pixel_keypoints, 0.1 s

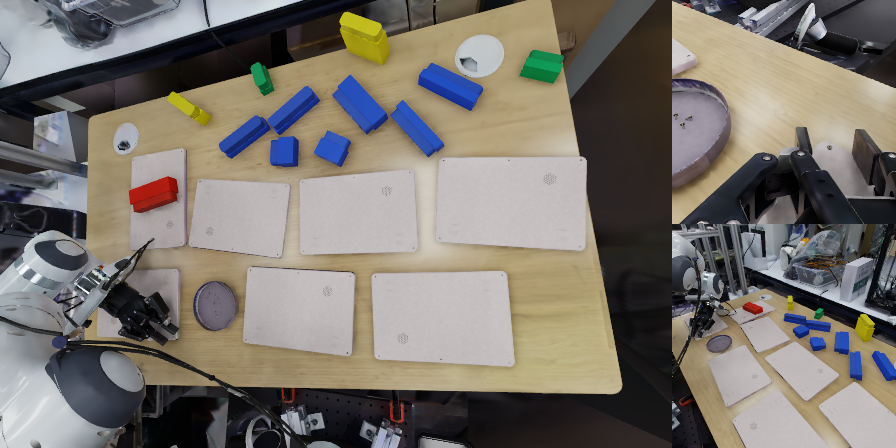R -410 268 798, 72 67 18, -69 70 17, 37. Camera 700, -28 -10 -95

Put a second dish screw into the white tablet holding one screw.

R290619496339654494323679496
